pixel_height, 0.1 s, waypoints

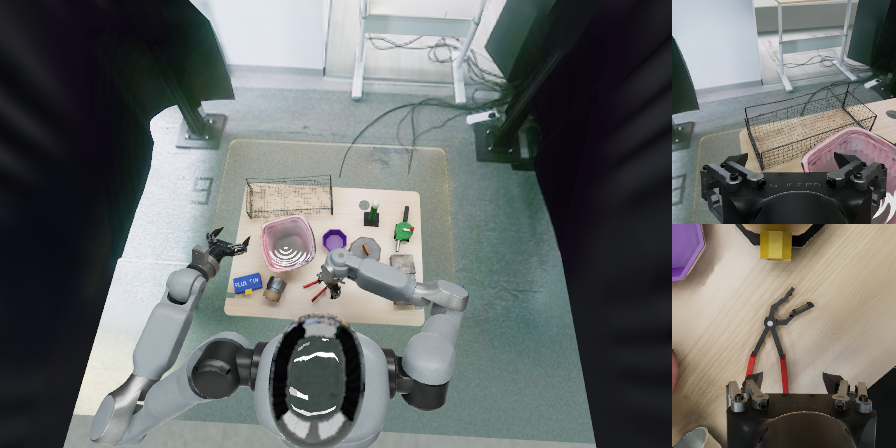R -30 1388 271, -16 98 -12, 62 0 -79, 72. L -342 1160 434, 26 57 78, 95 1 -32, 102. Camera 1427, 1 93 37, 100 -1 0

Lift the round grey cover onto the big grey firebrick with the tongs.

R323288040499503501499
